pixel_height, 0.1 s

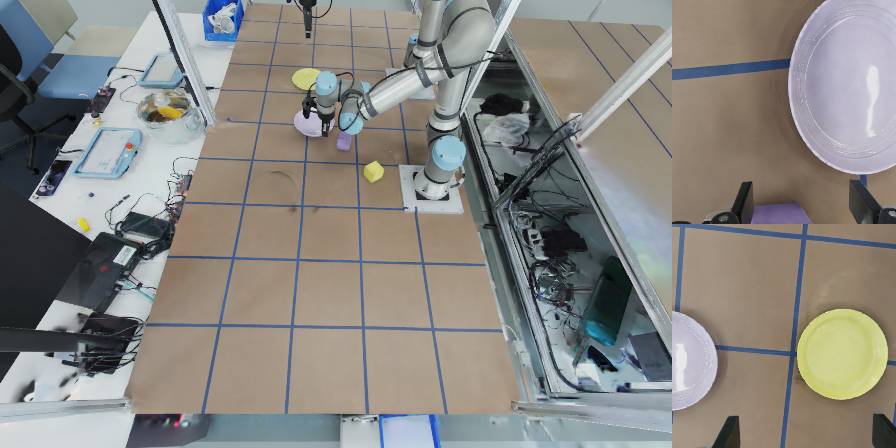R -94 699 1375, -5 100 2, -10 -3 99, 88. L 1 919 1019, 2 95 31, 10 -32 94, 68. Camera 1013, 4 87 50, 100 -5 0

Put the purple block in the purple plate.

L344125125466512505520
